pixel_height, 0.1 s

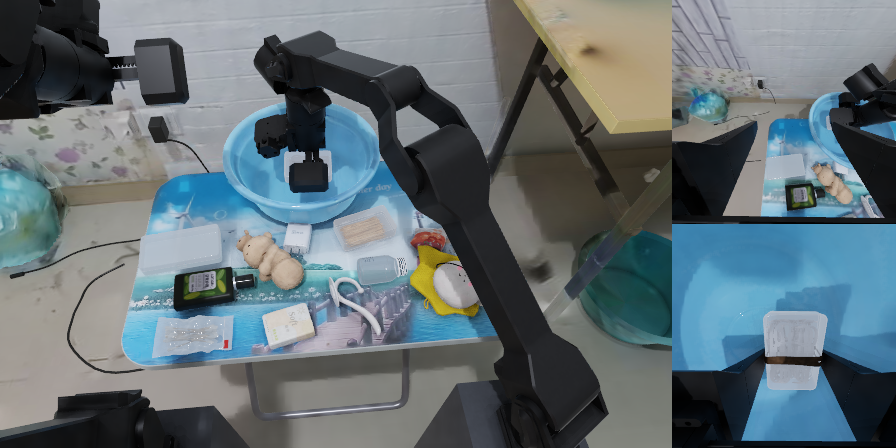R -52 548 559, -2 98 19, -4 -19 98, 56. L -254 294 430, -6 66 75, 100 -1 9, 86. Camera 578, -1 79 61, 100 1 0

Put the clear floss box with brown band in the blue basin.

R311167026500500500489 L121088284
